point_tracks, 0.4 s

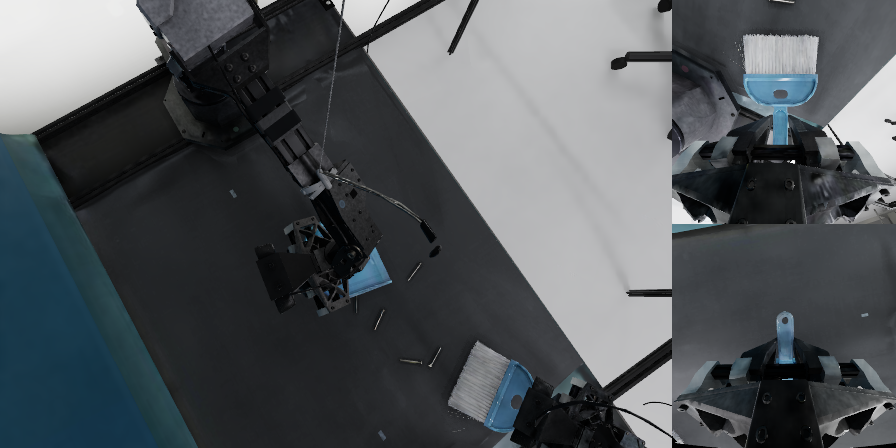R -68 91 690, -49 35 80, -39 -91 15, 22. L 343 318 650, -5 16 99, 47 -87 16, 24. Camera 792, 0 -18 -98
0: (330.0, 256.7, 0.594)
1: (301.4, 287.3, 0.687)
2: (292.3, 264.9, 0.693)
10: (595.3, 446.4, 0.532)
11: (549.5, 404.6, 0.653)
12: (539.2, 430.2, 0.646)

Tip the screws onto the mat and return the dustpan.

0: (348.2, 220.9, 0.599)
1: (323.8, 259.4, 0.691)
2: (316.1, 251.1, 0.693)
10: (595.3, 446.5, 0.531)
11: (546.8, 411.5, 0.651)
12: (542.2, 423.1, 0.648)
